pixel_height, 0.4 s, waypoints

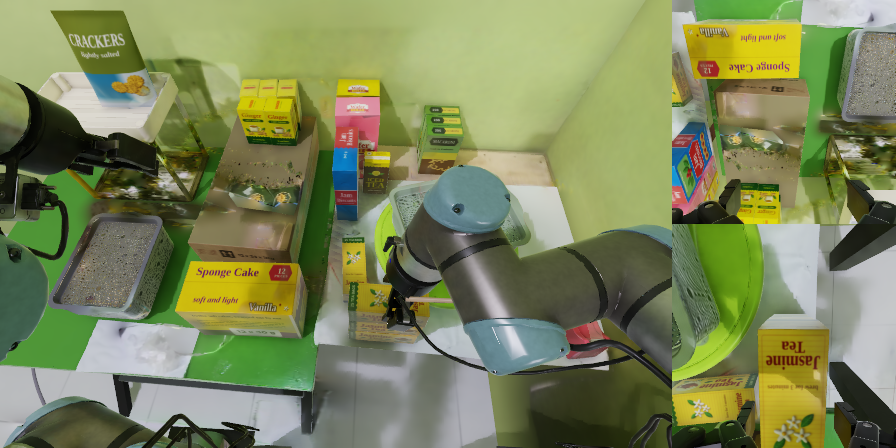R 68 586 211, -17 98 2, -10 0 -99, 66. L -307 352 319, 2 89 45, -100 0 5, 87. Camera 771, -4 85 53, 100 4 0

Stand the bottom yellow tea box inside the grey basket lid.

R387288206498517498499
